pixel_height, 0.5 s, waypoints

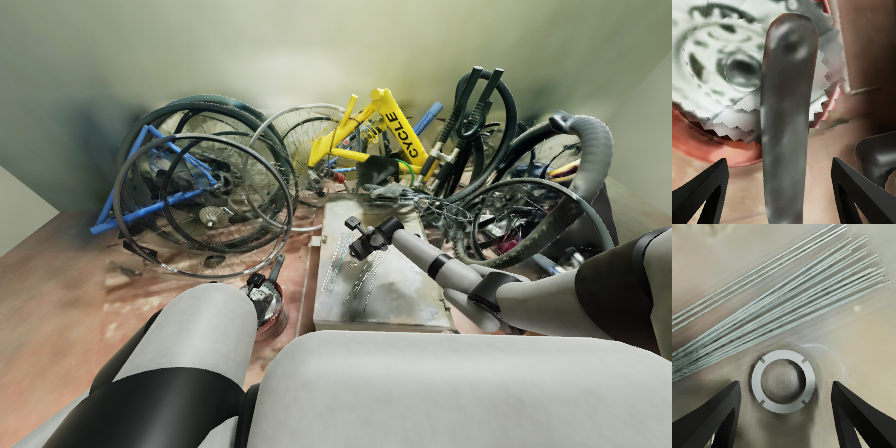R 83 649 486, -33 88 33, 72 1 69, 55. L -263 703 266, 4 98 21, 96 2 -27, 63. Base. Camera 935, 0 72 69, 100 0 0

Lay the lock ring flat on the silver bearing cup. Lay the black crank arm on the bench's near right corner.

R357252273499501501501 L256318204499500499501 B500500500
